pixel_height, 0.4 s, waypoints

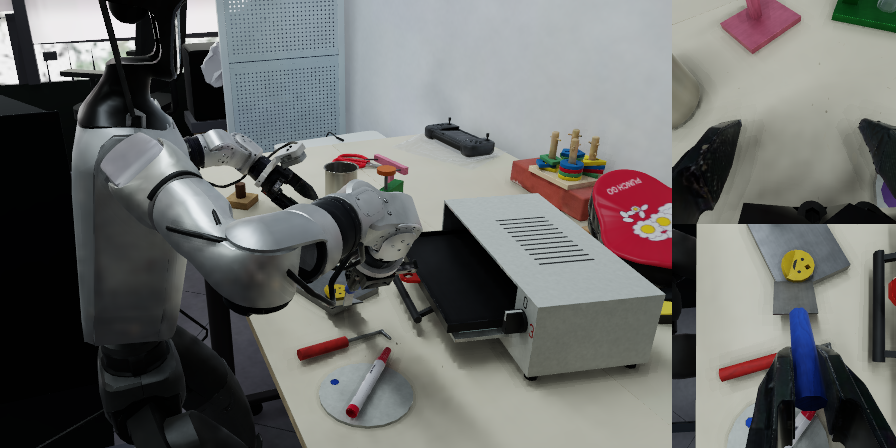R 30 413 703, -18 78 60, 96 0 29, 15. L -53 478 1115, 79 58 -18, -22 1 -98, 83. Camera 510, 0 42 91, 100 0 0

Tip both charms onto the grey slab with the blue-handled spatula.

R368290098512502502485 L309206032
